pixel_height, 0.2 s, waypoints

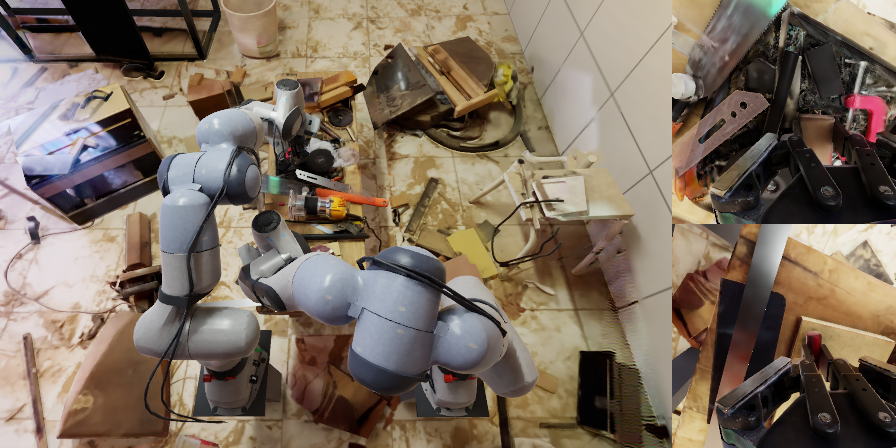R -163 1084 411, 0 100 0, -43 0 90, 13. L -145 1082 869, -1 100 0, -54 -1 84, 36. Camera 1118, 0 88 48, 100 0 0

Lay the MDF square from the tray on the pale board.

R286274035500500500517 L296159037500500500464
